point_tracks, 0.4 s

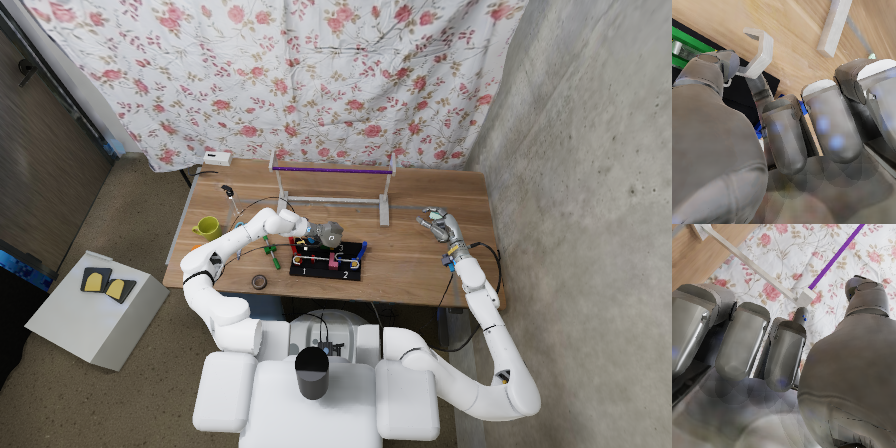R 305 -27 1263, -84 -25 47, -53 53 -66, 42, tips -65 -135 237, -61 -187 238, -29 -143 139, -8 -144 135, 11 -149 126. L -20 50 1485, 4 -22 98, 100 8 -3, 7, tips -58 158 216, -59 175 218, -33 154 124, -12 156 120, 8 162 113. Camera 1420, 0 -51 -86
0: (455.9, 224.9, 1.206)
1: (425.1, 211.9, 1.283)
2: (418.6, 220.9, 1.242)
3: (-0.065, -0.135, 0.237)
4: (-0.061, -0.187, 0.238)
5: (-0.029, -0.143, 0.139)
6: (-0.008, -0.144, 0.135)
7: (0.011, -0.149, 0.126)
10: (329.3, 243.9, 1.368)
11: (334.3, 236.4, 1.485)
12: (327.9, 235.9, 1.486)
13: (-0.058, 0.158, 0.216)
14: (-0.059, 0.175, 0.218)
15: (-0.033, 0.154, 0.124)
16: (-0.012, 0.156, 0.120)
17: (0.008, 0.162, 0.113)

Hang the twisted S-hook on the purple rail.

0: (455.9, 224.9, 1.206)
1: (425.3, 211.7, 1.284)
2: (418.5, 221.1, 1.242)
6: (-0.008, -0.144, 0.134)
10: (336.3, 227.9, 1.324)
11: (340.1, 221.1, 1.441)
12: (335.2, 220.7, 1.441)
14: (-0.059, 0.174, 0.218)
